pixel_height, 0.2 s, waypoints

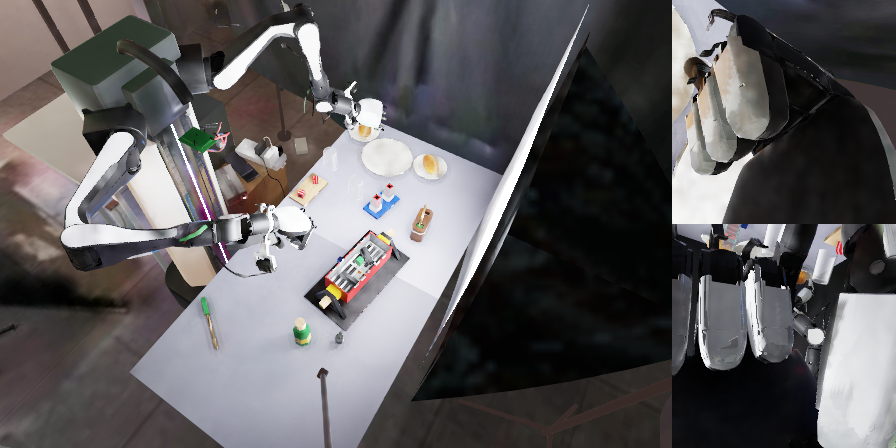R -134 1009 627, -21 91 36, -88 -2 -47, 20, tips 33 93 71, 35 46 76, 22 74 4, 40 70 -7, 51 71 -24. L 105 1112 1195, -4 100 -1, 100 4 -4, 72, tips 31 -116 86, 33 -18 89, 20 -70 21, 33 -71 6, 48 -69 -7. Camera 1161, 0 83 56, 100 0 0

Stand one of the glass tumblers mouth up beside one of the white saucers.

R288241151500500500506t500499500i500501500 L363123078490500497506i500500500
